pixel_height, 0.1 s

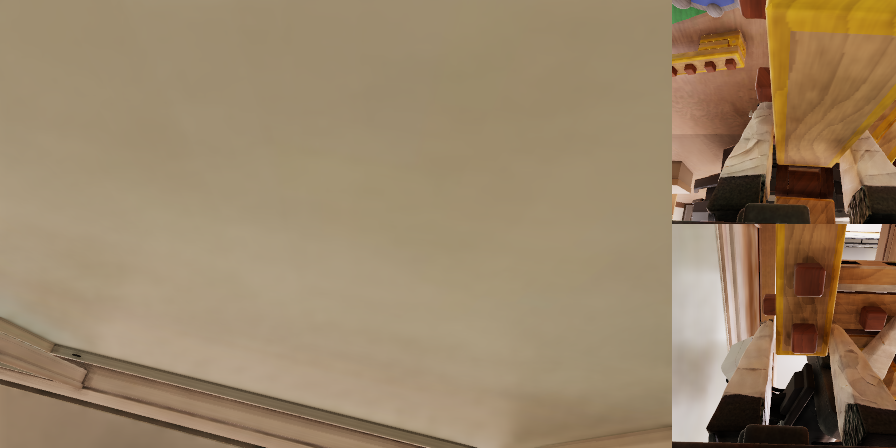R -101 741 280, 95 26 -18, 18 0 98, 31. L -42 741 339, 0 93 37, -98 -8 18, 31. Camera 952, 0 89 46, 100 0 0

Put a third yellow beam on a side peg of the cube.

R274282211500500500469 L311249211500500500469
